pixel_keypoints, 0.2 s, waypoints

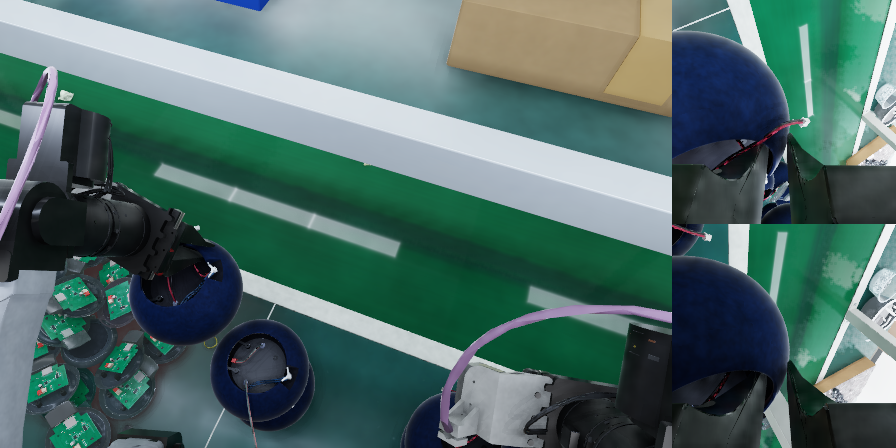R 253 178 470, 5 2 100, 16 -99 1, 15. L -169 29 562, 23 7 97, 46 -89 -4, 14. Camera 809, 0 -52 -85

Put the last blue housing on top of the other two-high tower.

R762816506701761503704731504 L333561445398552456390575454
